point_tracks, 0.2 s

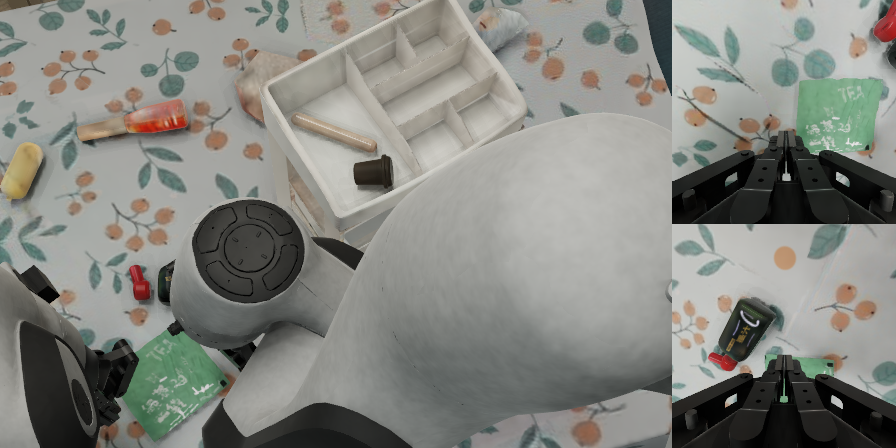R -126 98 835, -22 25 94, 60 80 -8, 2. L -226 180 811, 11 43 90, 77 -61 20, 1. Camera 876, 0 -41 -91
0: (220.3, 303.2, 0.722)
1: (203.6, 314.0, 0.836)
2: (216.2, 331.4, 0.835)
10: (51.7, 377.5, 0.704)
11: (111.9, 403.1, 0.813)
12: (93.7, 417.4, 0.809)

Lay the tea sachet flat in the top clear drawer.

0: (222.3, 309.1, 0.735)
1: (206.3, 318.9, 0.849)
2: (218.0, 334.8, 0.847)
10: (58.0, 379.3, 0.715)
11: (115.9, 405.0, 0.824)
12: (99.1, 418.2, 0.820)
